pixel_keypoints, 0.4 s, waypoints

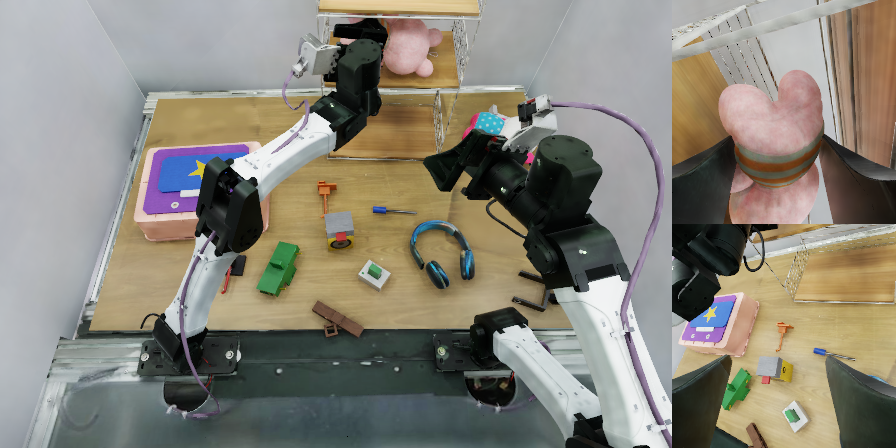R 189 -102 656, -40 -65 64, 85 -1 52, 82. L 58 -380 809, -16 -87 46, 22 -48 -85, 67. Camera 861, -2 -49 -87

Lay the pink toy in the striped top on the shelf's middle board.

R662475499591404499635411499 L537283508528207532522237489
